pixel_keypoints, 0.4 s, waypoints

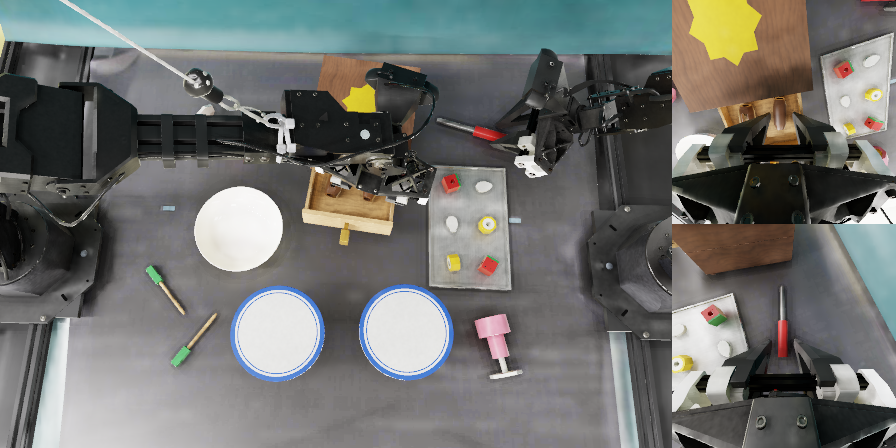R 269 -146 845, -60 2 80, 34 -90 28, 32. L 55 -58 761, 6 14 99, 95 30 -10, 34. Camera 787, -1 -29 -96

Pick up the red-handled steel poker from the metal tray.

R730347507656389505663345506 L538413511556451509518434510
